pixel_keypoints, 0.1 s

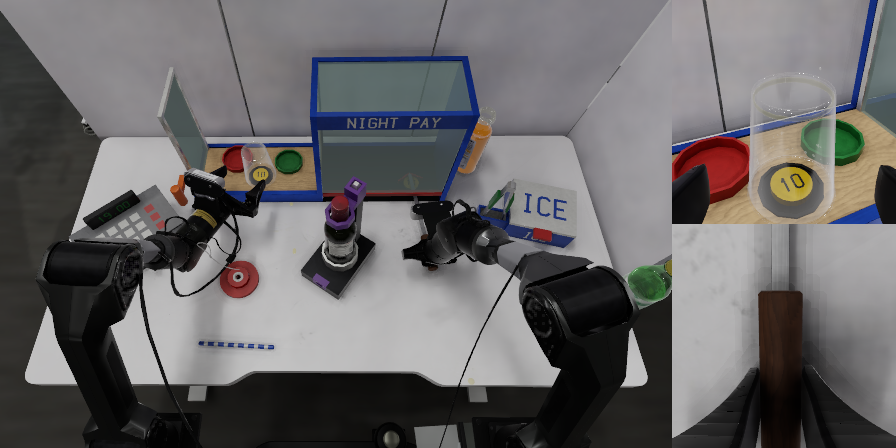R 203 69 908, -3 26 96, 99 -11 6, 20. L -201 -96 904, 38 -68 63, 92 34 -20, 87. Camera 855, -1 -47 -88

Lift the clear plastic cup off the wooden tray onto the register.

R611563473589579477602576476 L375489500429446499384420501
